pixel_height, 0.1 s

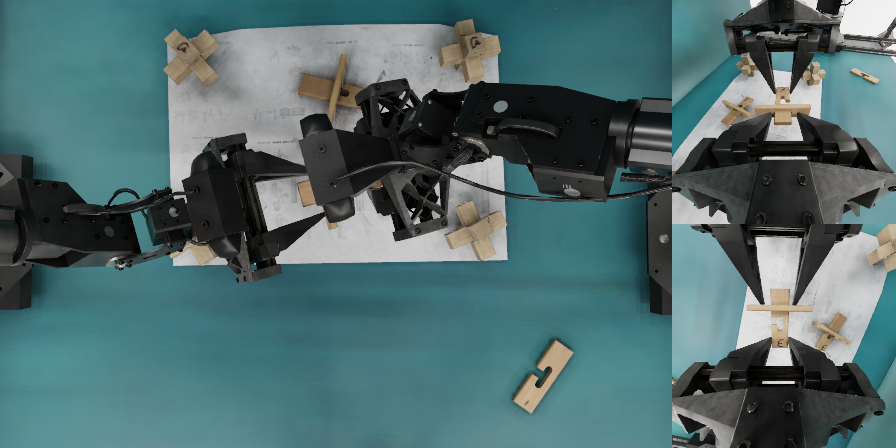R 38 614 68, -36 93 -11, -27 1 96, 27. L -30 615 47, 88 42 24, 26 0 -97, 43. Camera 698, 0 100 2, 100 0 0

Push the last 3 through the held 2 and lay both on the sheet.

R369176084500500500473 L320190086500499499501
